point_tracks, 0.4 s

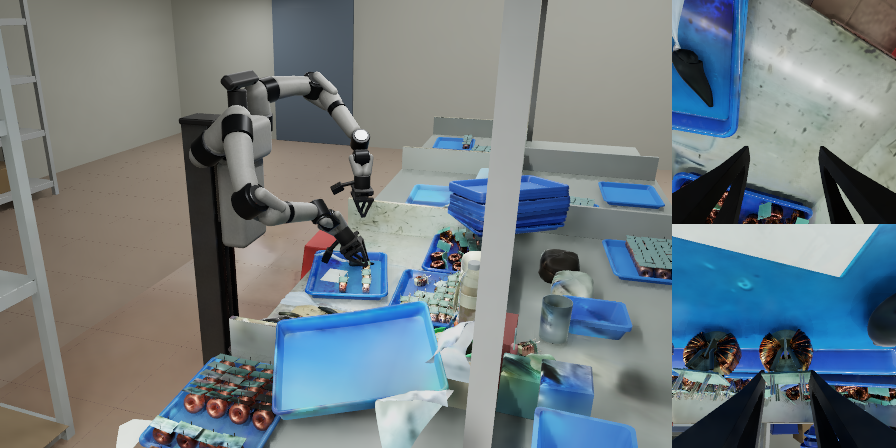R 95 123 1923, 61 77 20, 9 -32 94, 34. L 91 -43 2084, 0 94 35, -13 -34 93, 55. Camera 823, 0 -94 -34
0: (342.8, 233.6, 1.898)
1: (364.9, 265.0, 1.897)
2: (365.6, 258.6, 1.948)
10: (362.3, 178.9, 2.043)
11: (359.9, 208.3, 2.119)
12: (363.6, 215.2, 2.050)

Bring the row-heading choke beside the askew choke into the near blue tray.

0: (343.2, 233.6, 1.897)
1: (365.4, 265.7, 1.890)
2: (366.3, 257.6, 1.954)
10: (362.3, 178.9, 2.042)
11: (359.9, 208.3, 2.119)
12: (363.6, 215.2, 2.049)
